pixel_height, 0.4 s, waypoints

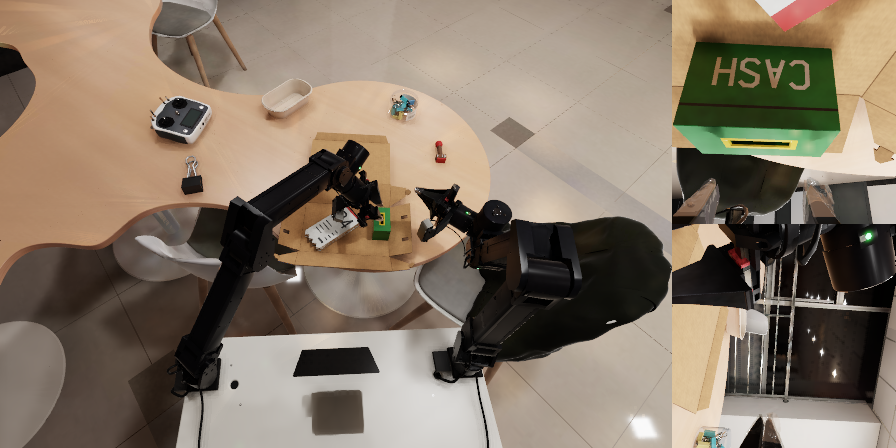R 216 704 531, -76 0 65, 0 -100 0, 0. L 123 786 528, 63 78 -4, 5 1 100, 42. Camera 875, 0 85 53, 100 -1 0

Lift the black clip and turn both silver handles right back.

R421192171500500500500 L340205097530519534506
